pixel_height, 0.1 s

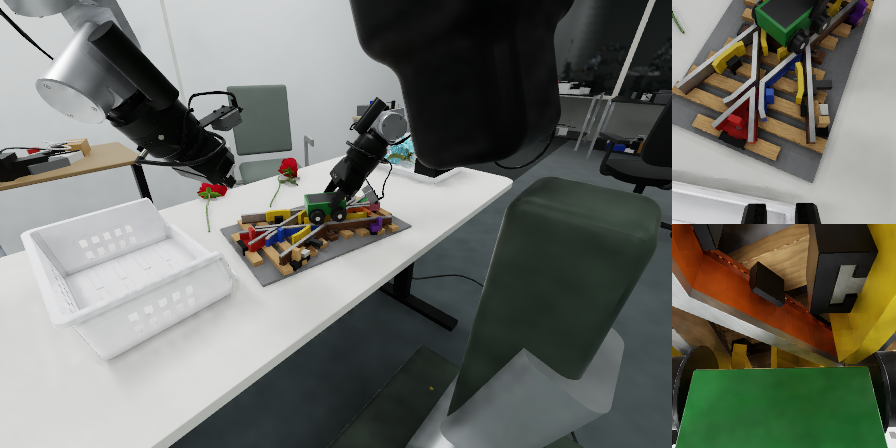R -19 352 798, -60 79 -12, 22 1 -98, 72. L -211 205 548, 33 79 52, 85 0 -53, 16. Camera 447, 0 48 88, 100 0 0

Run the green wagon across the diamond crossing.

R325199094500500499496 L223180242500500500499
